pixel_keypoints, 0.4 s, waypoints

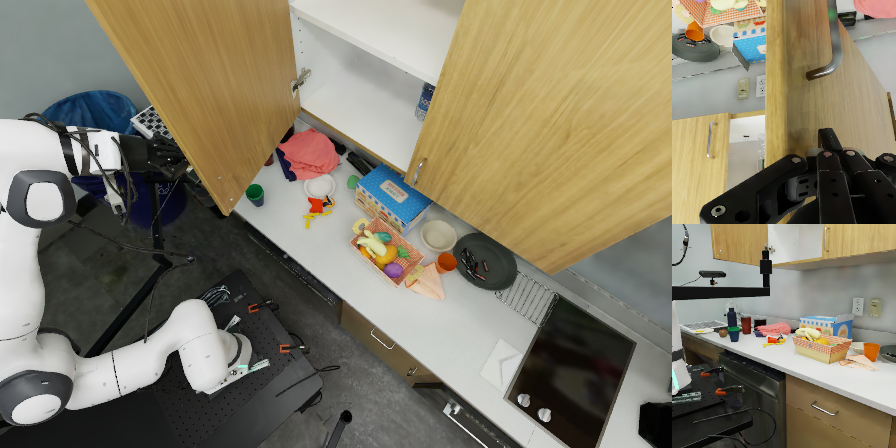R -322 -152 723, 66 -8 75, -52 -77 37, 0. Camera 1277, 1 -46 -89

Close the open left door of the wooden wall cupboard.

R379431476430433482423422485
